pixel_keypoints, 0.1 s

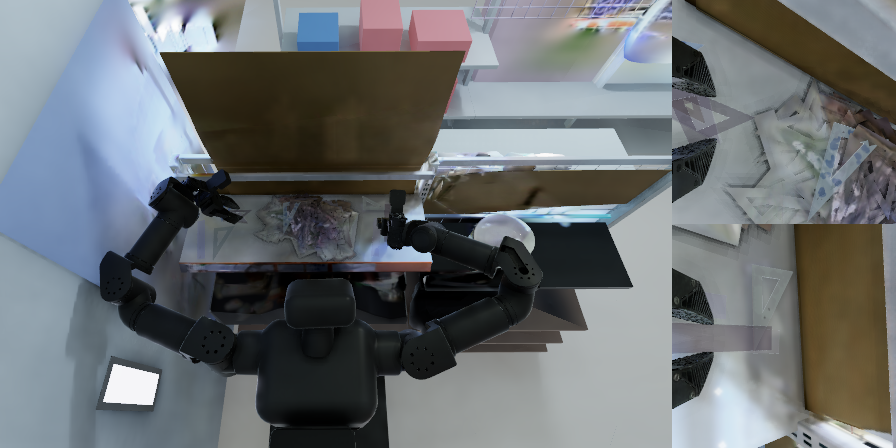R 192 -11 1286, 4 -15 99, 100 6 -3, 27. L -359 -39 1295, 45 24 86, 41 80 -43, 41. Camera 1161, 0 -48 -88

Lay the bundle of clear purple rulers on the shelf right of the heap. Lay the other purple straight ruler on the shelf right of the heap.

R558505506549498505558498505 L378472503404492506400480499
